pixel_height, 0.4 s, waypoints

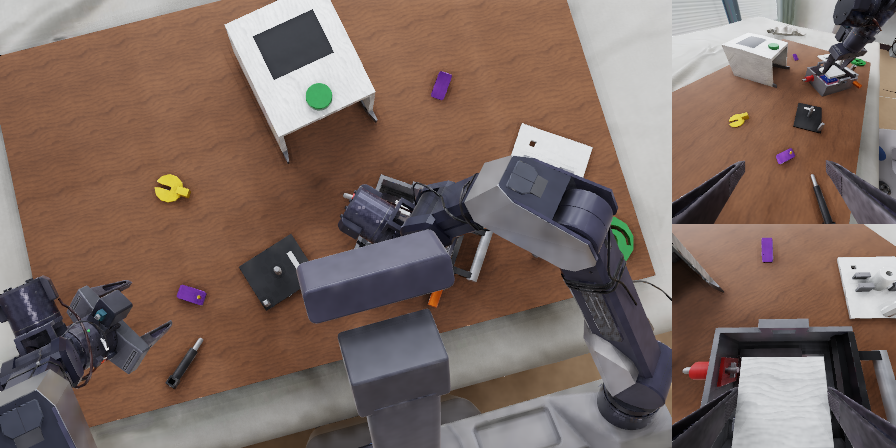R 116 1251 183, 8 97 25, 94 1 -34, 76. L -262 1152 59, 46 79 41, 73 -7 -68, 77. Camera 1342, 0 99 15, 100 0 0

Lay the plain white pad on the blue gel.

R413232075500500499460 L145308190500500500501
